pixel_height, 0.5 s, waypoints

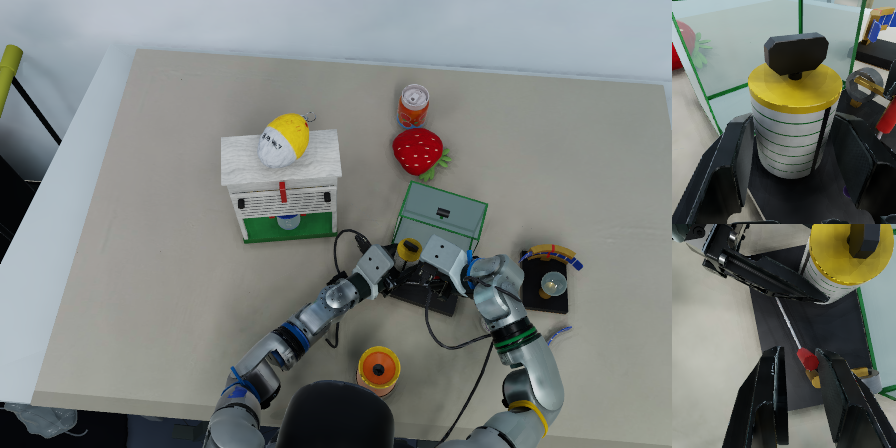R 183 987 366, -43 87 26, 50 -2 87, 23. L 135 1006 420, 78 21 58, 60 0 -80, 46. Camera 1058, 1 90 44, 100 -1 0

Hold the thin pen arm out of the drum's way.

R435281072500500500501 L405259048499500500512
